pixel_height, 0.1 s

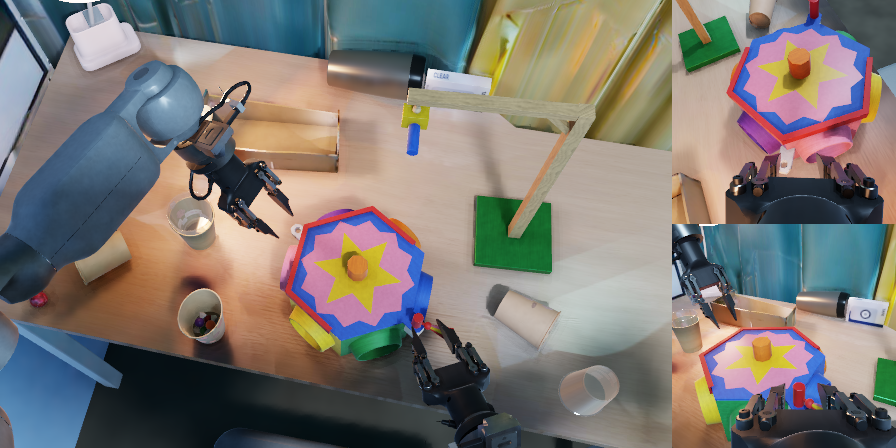R 129 935 257, -26 47 84, 96 0 30, 38. L -86 966 436, 50 84 -21, -51 9 -85, 43. Camera 1089, 0 91 41, 100 0 0

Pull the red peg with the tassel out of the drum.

R427330153500500500499 L282218111497509505499
